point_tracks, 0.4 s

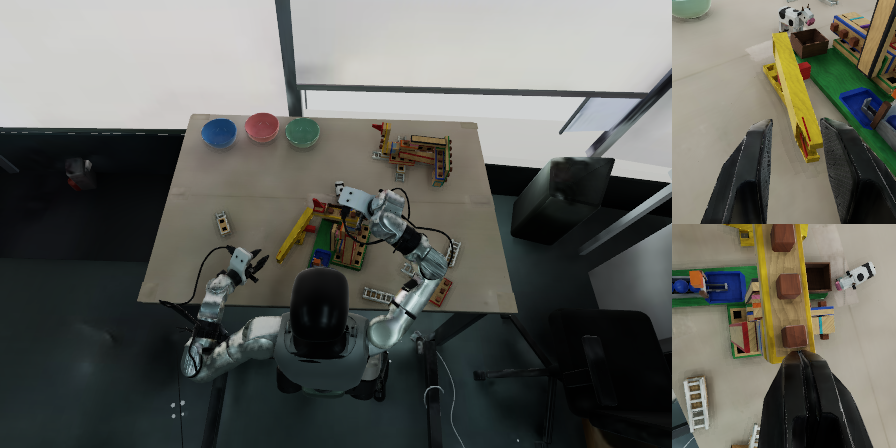R 61 -26 989, -36 10 93, 35 -91 23, 0. L -217 91 1092, 57 -52 64, 80 53 -28, 27. Camera 1139, 2 -48 -88
0: (379.8, 208.2, 0.878)
1: (357.5, 217.8, 0.987)
2: (360.0, 211.1, 0.992)
10: (232.5, 279.5, 1.016)
11: (268.7, 259.0, 1.086)
12: (256.9, 250.2, 1.099)

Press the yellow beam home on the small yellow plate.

0: (376.3, 206.7, 0.876)
1: (354.6, 216.6, 0.986)
2: (357.0, 209.8, 0.990)
10: (232.5, 279.6, 1.016)
11: (268.9, 259.2, 1.085)
12: (256.8, 250.2, 1.099)
